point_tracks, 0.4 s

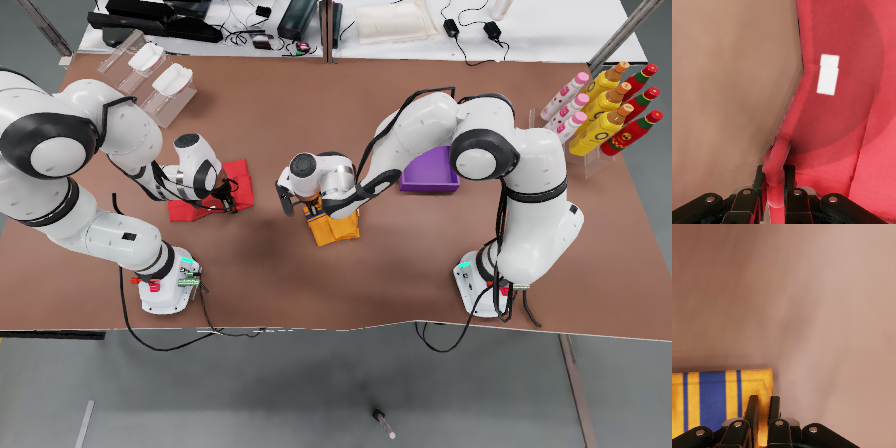R -95 -71 1161, -6 24 97, -36 -91 20, 11. L -376 -58 1164, 7 49 87, -35 -81 48, 11. Camera 1088, 1 -36 -93
0: (309.3, 193.7, 1.045)
1: (311.6, 208.4, 1.158)
2: (308.7, 200.7, 1.164)
10: (221.0, 189.3, 1.059)
11: (232.8, 205.0, 1.172)
12: (234.5, 211.7, 1.156)

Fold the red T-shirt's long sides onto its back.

0: (308.9, 188.0, 0.970)
1: (309.0, 203.1, 1.083)
2: (307.2, 197.7, 1.087)
10: (218.7, 181.9, 1.027)
11: (228.8, 201.2, 1.134)
12: (229.6, 205.6, 1.124)
